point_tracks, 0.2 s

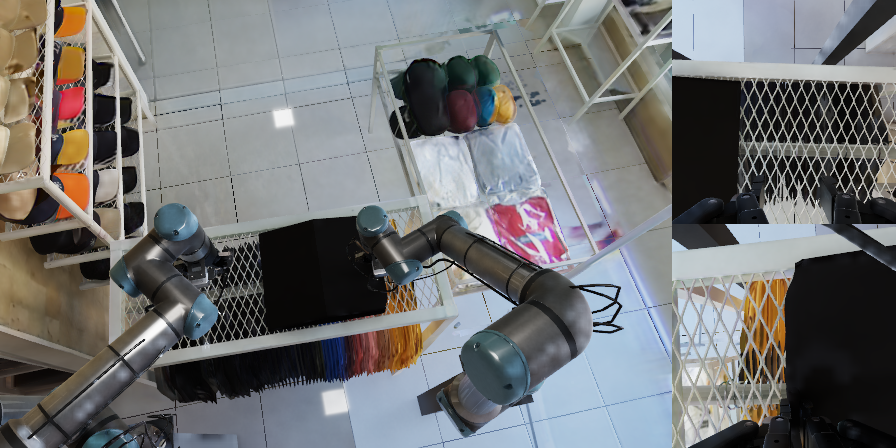R 126 109 1445, 14 38 91, -98 15 8, 10. L -311 116 1249, 0 39 92, -98 17 -7, 49. Camera 2039, 0 -40 -92
0: (377.2, 247.7, 1.336)
1: (384.8, 261.1, 1.444)
2: (374.5, 262.6, 1.447)
10: (199.4, 254.1, 1.139)
11: (197.7, 272.9, 1.246)
12: (225.4, 267.9, 1.251)

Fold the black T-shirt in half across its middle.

0: (376.9, 247.3, 1.333)
1: (383.0, 260.8, 1.442)
2: (375.9, 261.8, 1.444)
10: (199.5, 254.0, 1.138)
11: (197.6, 272.8, 1.246)
12: (225.5, 267.8, 1.251)
